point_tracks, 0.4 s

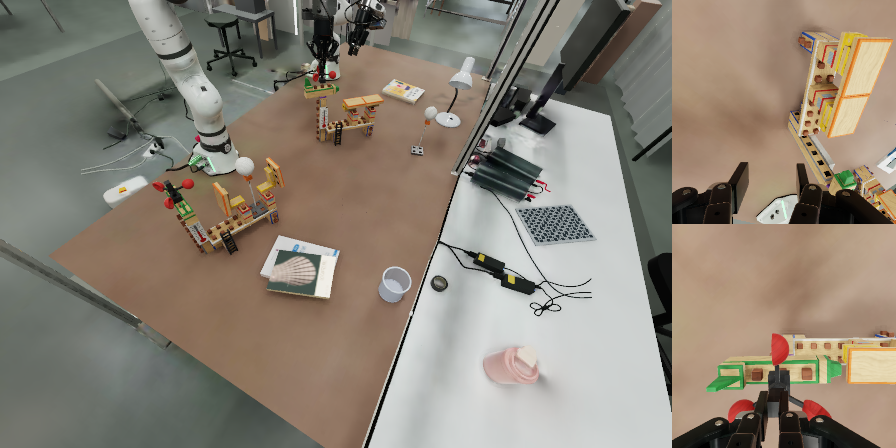R -57 -659 1107, -8 61 79, 91 -27 30, 14. L 82 -830 1295, -32 88 36, 46 47 -75, 45. Camera 860, 6 -60 -80
0: (323.5, 30.9, 1.013)
1: (318.4, 65.5, 1.102)
2: (326.1, 64.7, 1.112)
10: (361.6, 24.6, 1.252)
11: (356.3, 52.8, 1.270)
12: (349.5, 52.9, 1.319)

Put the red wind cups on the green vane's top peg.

0: (323.8, 33.5, 1.019)
1: (320.2, 67.4, 1.110)
2: (324.7, 67.0, 1.116)
10: (361.6, 24.6, 1.252)
11: (356.3, 52.9, 1.271)
12: (349.5, 53.0, 1.319)
